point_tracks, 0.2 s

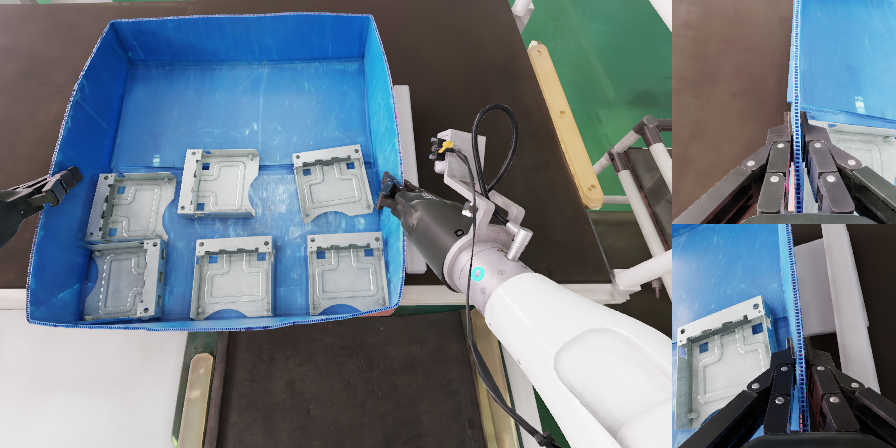R 84 -67 560, -23 -45 86, 94 13 32, 6. L -399 -72 547, 7 -47 88, 98 -14 -15, 6. Camera 780, 1 -46 -89
0: (424.5, 214.0, 0.457)
1: (382.8, 179.1, 0.556)
2: (397.6, 182.0, 0.564)
10: (0.3, 211.4, 0.442)
11: (78.1, 174.7, 0.545)
12: (63.2, 177.4, 0.549)

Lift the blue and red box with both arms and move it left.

0: (425.1, 218.1, 0.465)
1: (386.1, 183.9, 0.566)
2: (397.5, 186.1, 0.572)
10: (5.2, 212.5, 0.447)
11: (79.4, 175.8, 0.550)
12: (67.9, 177.8, 0.554)
